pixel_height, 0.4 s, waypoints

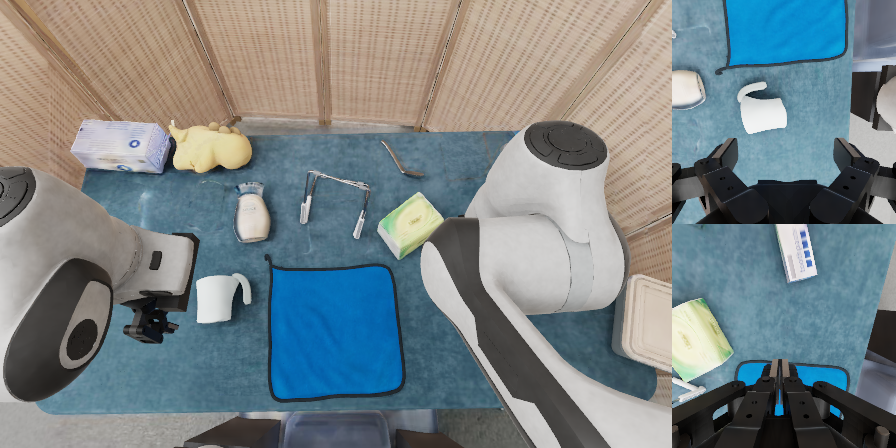R 213 608 162, 3 100 -8, 16 -8 -98, 1. L -258 561 100, 1 100 -4, -3 -4 -100, 85. Camera 866, -2 93 36, 100 2 0

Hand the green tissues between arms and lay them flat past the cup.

R419210165484461496499
